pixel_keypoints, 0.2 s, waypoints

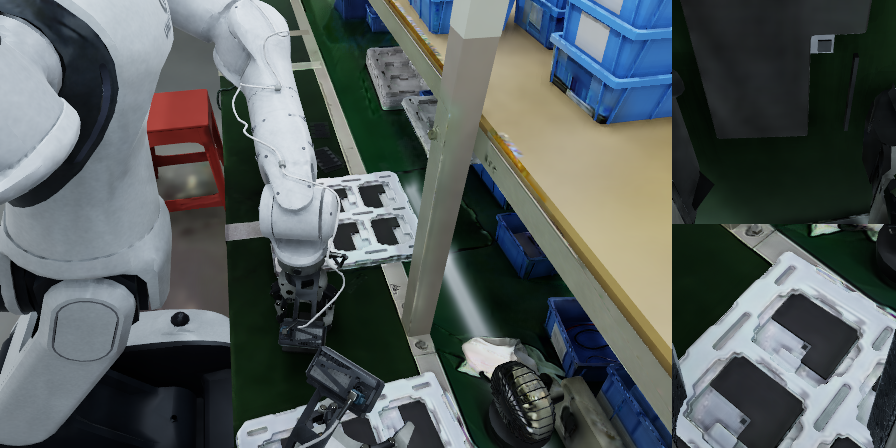R 45 222 578, 54 -23 81, 81 39 -43, 81. L -55 164 876, -1 74 67, -100 -6 6, 68. Camera 726, 0 -74 -67

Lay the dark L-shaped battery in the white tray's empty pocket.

R480873500504751498575821502 L466573503444640502494645503
